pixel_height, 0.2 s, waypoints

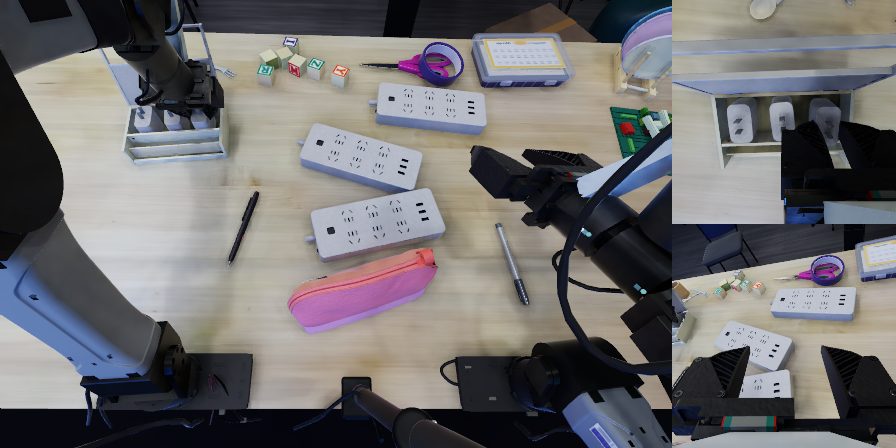R 225 333 251, -28 34 90, 94 30 18, 88. L -233 464 425, -3 94 35, 100 1 7, 28. Camera 522, 2 91 40, 100 -3 0

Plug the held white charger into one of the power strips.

R498142208490491516499 L189085116509500501485
